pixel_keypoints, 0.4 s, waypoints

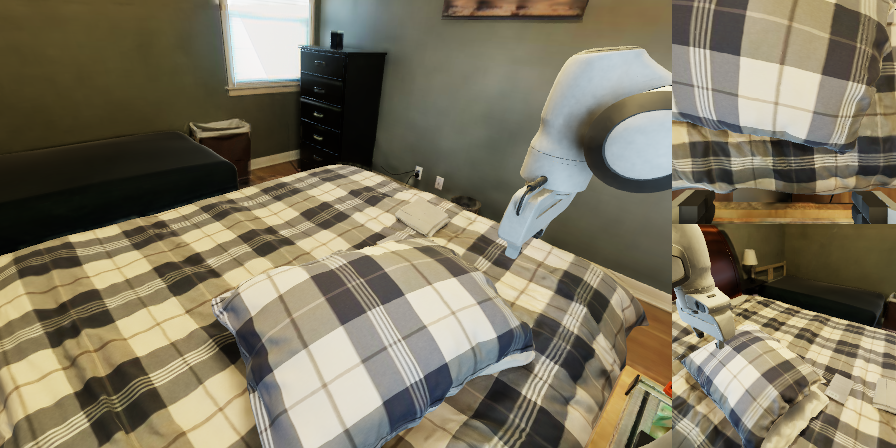R 320 28 551, -5 85 53, 76 -32 57, 78. Camera 753, 5 -86 -51

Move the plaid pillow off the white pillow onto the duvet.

R705436665664528653700520610
